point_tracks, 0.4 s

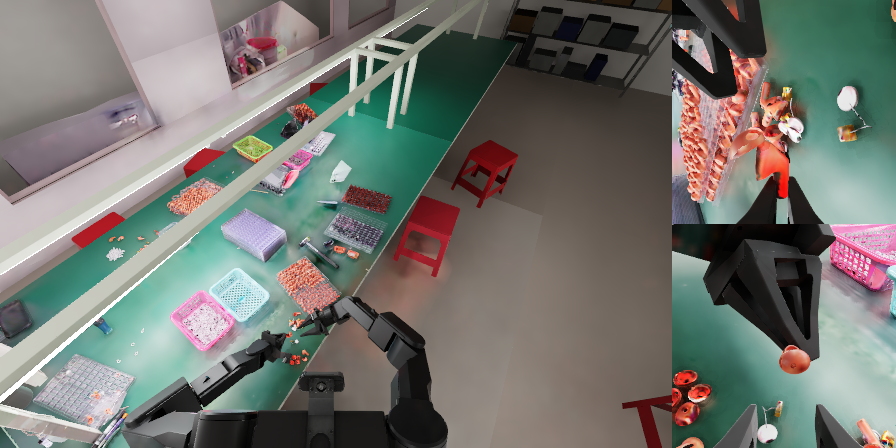R -132 413 1169, -90 44 -2, -38 -76 53, 29. L -203 432 1169, 49 -16 86, -12 96 25, 5. Camera 1215, 1 -66 -75
0: (329.7, 317.3, 1.171)
1: (303.8, 337.0, 1.156)
2: (299.7, 325.1, 1.181)
10: (261.6, 352.0, 1.067)
11: (283.2, 338.7, 1.173)
12: (283.7, 333.0, 1.166)

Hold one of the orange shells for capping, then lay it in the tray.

0: (327.9, 319.6, 1.170)
1: (301.9, 339.4, 1.153)
2: (297.9, 327.6, 1.178)
10: (261.8, 353.1, 1.067)
11: (283.3, 339.6, 1.173)
12: (283.8, 335.1, 1.168)
